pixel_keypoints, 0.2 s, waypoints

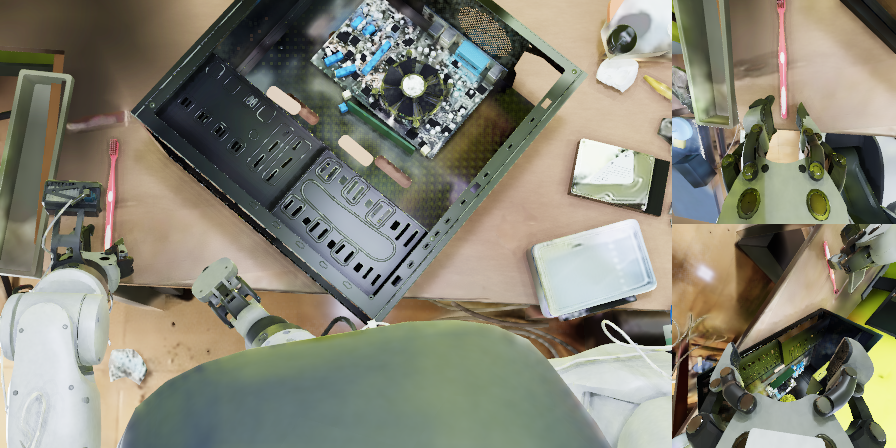R -124 97 990, -42 -29 86, -56 -66 -50, 121. L -315 30 1074, -7 -34 94, 100 3 8, 28. Camera 1103, 0 -18 -98

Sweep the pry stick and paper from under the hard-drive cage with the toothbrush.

R431681531435661528361574527 L251586500287534500255532500
